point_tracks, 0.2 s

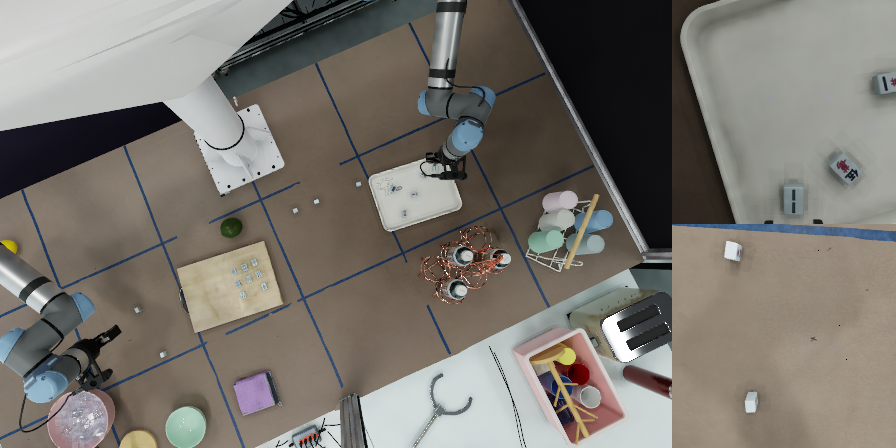R -746 356 1221, -13 -13 98, -88 48 -5, 88. L 371 -221 1362, 0 9 100, -100 1 0, 29. Camera 1396, 0 -9 -100
0: (85.8, 351.4, 1.103)
1: (120.3, 325.9, 1.224)
2: (90.3, 342.4, 1.219)
10: (448.7, 153.5, 1.242)
11: (432.0, 162.8, 1.361)
12: (445.6, 162.7, 1.362)

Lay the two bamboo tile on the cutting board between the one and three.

0: (85.8, 351.4, 1.103)
1: (120.4, 325.9, 1.224)
2: (90.3, 342.4, 1.219)
10: (448.4, 153.9, 1.245)
11: (431.7, 163.2, 1.364)
12: (445.2, 163.0, 1.364)
